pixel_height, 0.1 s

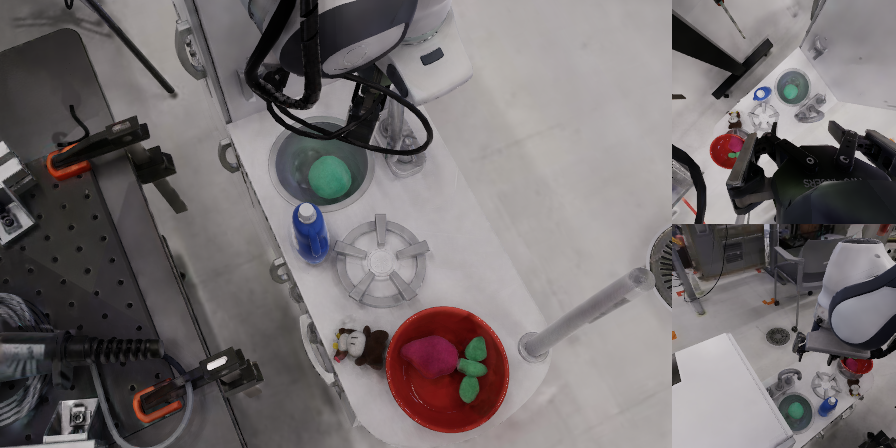R 37 703 405, -9 99 9, 26 -7 96, 88. Camera 981, 0 94 34, 100 0 0

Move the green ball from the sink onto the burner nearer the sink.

R348124176508517501500
